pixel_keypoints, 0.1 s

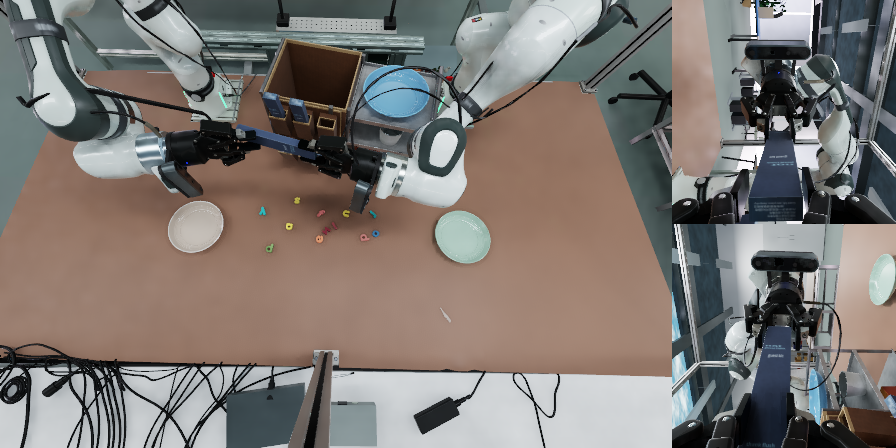R -187 -189 588, 99 -14 6, -1 32 95, 33. L -72 -166 587, -96 -26 4, 4 -29 -96, 48. Camera 930, 1 -32 -95

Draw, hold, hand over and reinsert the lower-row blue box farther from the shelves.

R364386500414363494421387505 L521408498468375500471401500
